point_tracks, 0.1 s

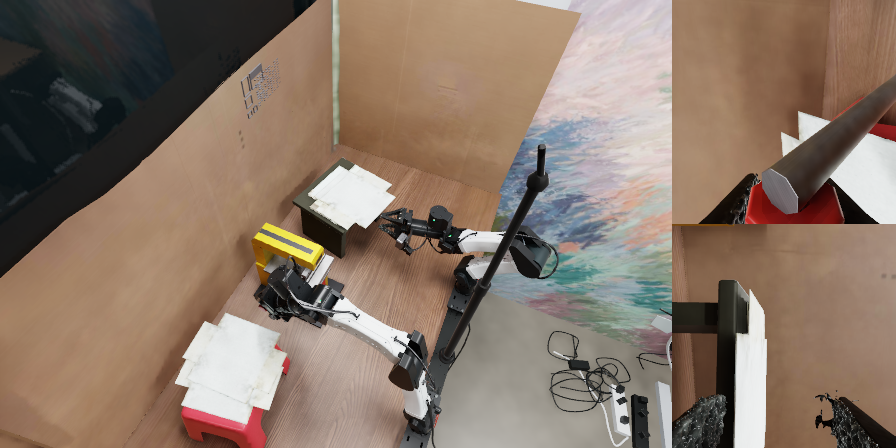R 160 -9 1418, -98 -17 12, 1 -60 -80, 54. L -201 210 1142, -68 12 72, 58 69 43, 29. Camera 1367, 0 -61 -79
0: (418.2, 227.3, 1.404)
1: (382.0, 227.7, 1.448)
2: (384.1, 214.5, 1.389)
10: (289.1, 301.1, 1.056)
11: (268.5, 305.9, 1.153)
12: (256.9, 294.9, 1.132)

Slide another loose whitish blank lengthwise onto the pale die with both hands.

0: (422.5, 227.2, 1.415)
1: (386.5, 227.8, 1.460)
2: (388.5, 214.7, 1.402)
10: (289.1, 301.1, 1.056)
11: (268.4, 305.8, 1.152)
12: (257.0, 295.0, 1.132)
